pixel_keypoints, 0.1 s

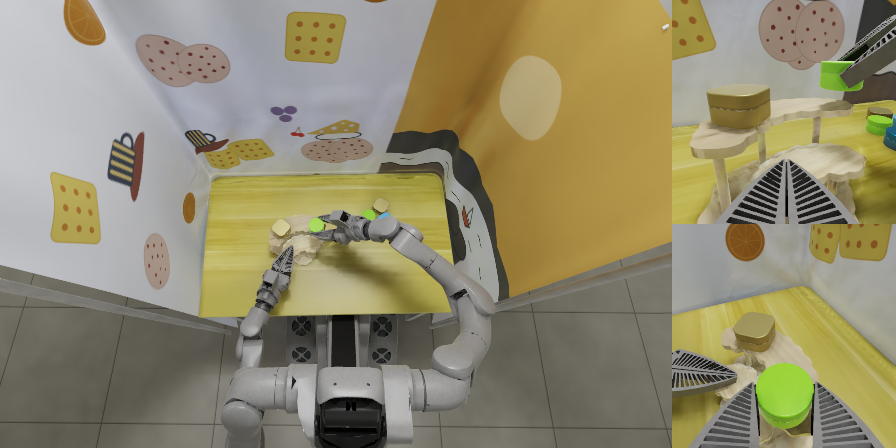R -67 10 1307, -71 -4 70, 36 -87 33, 57. L -173 98 1370, 32 -77 56, 94 31 -12, 0. Camera 1398, 0 -34 -94

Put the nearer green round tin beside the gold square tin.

R498501507472512508479488505
